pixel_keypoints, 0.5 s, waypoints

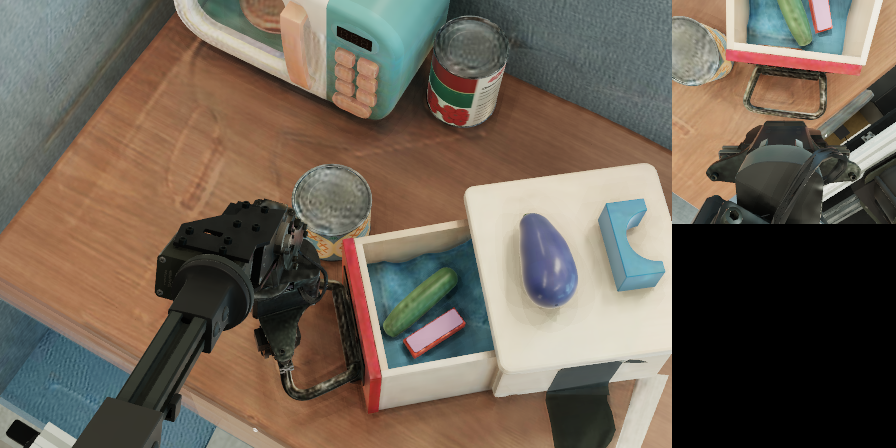R -50 73 819, 0 43 90, 29 87 -41, 28. Camera 853, 0 -43 -90

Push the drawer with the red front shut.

R406596552411633547424725546
